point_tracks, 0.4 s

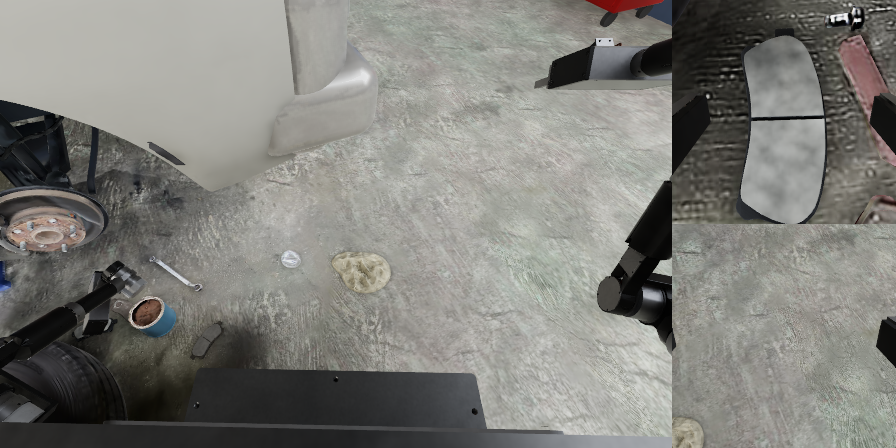R 429 -263 600, 2 -25 97, 100 1 -1, 82. L -740 292 959, -61 60 52, -30 -78 55, 66. Base. Camera 1003, 0 -58 -81
0: (618.1, 70.0, 0.484)
1: (537.1, 83.9, 0.601)
2: (591.9, 84.2, 0.600)
10: (98.2, 302.6, 0.897)
11: (90.8, 308.3, 0.983)
12: (87.2, 335.5, 0.935)
base: (0.000, 0.000, 0.000)

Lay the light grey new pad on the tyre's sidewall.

0: (618.1, 70.1, 0.484)
1: (537.0, 83.9, 0.601)
2: (591.9, 84.2, 0.600)
10: (97.9, 304.9, 0.902)
11: (90.8, 310.7, 0.987)
12: (87.1, 337.9, 0.939)
base: (0.000, 0.000, -0.001)
